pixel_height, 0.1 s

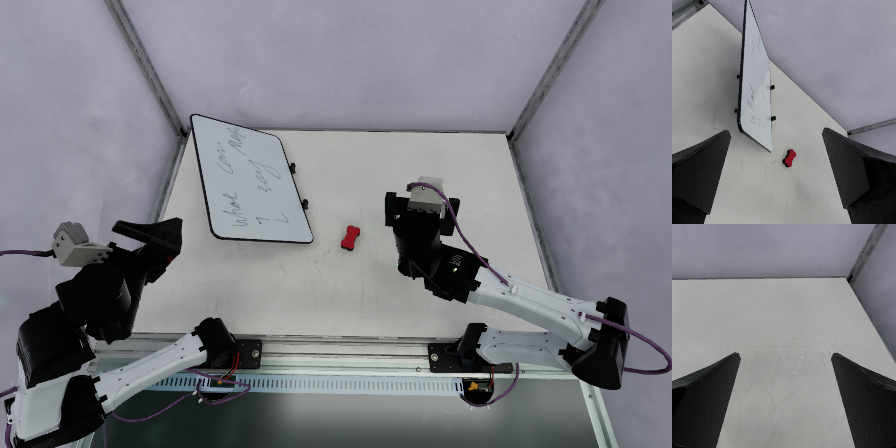R 188 661 442, 22 10 97, 97 -13 -21, 88. L -314 579 314, -10 17 98, 70 -69 19, 88. Camera 949, 0 86 50, 100 0 0

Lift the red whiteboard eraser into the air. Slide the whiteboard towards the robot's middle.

R409209256495506504500 L163244331498494492500
